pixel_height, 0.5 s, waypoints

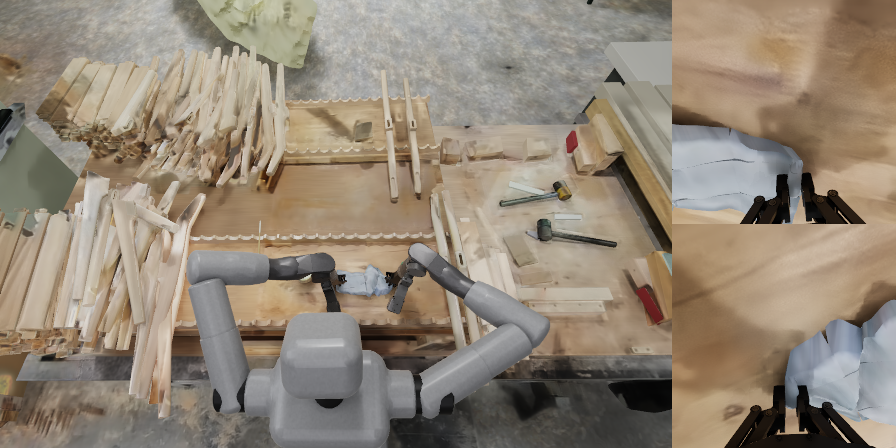R 185 1194 476, -18 98 11, -94 -21 28, 9. L -15 1193 476, 19 97 17, -97 21 -13, 10. Camera 1207, -1 85 52, 100 2 0

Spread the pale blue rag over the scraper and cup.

R392284014500500500491 L337284014500500500490
